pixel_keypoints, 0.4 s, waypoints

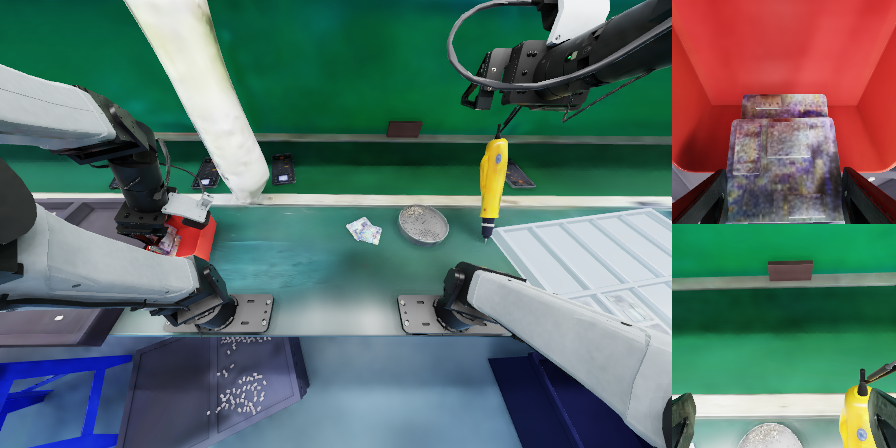R 272 -214 317, -2 -31 95, 100 0 3, 98. L -398 11 421, -42 61 67, 22 79 -58, 65. Camera 425, 0 -61 -80

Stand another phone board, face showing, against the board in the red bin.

R752257499 L319463556325536555336500534
